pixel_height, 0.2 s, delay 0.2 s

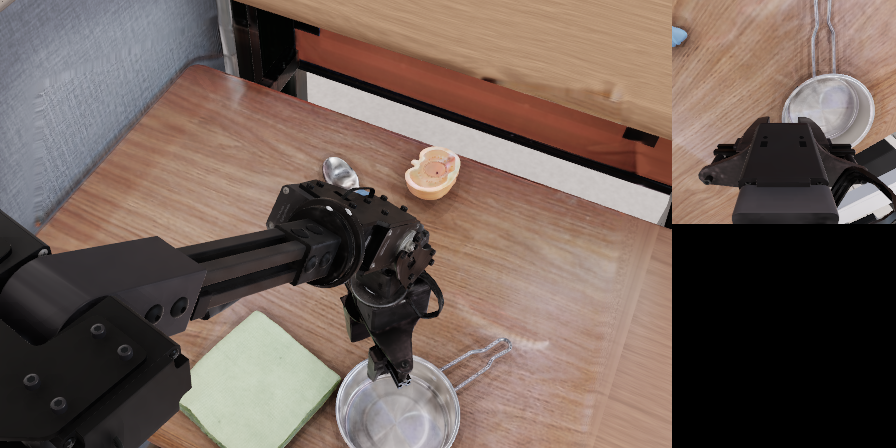R 30 553 285, 0 100 0, 39 0 -92, 30. Camera 607, 0 81 59, 100 0 0

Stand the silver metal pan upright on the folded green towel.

R369362022500499501470
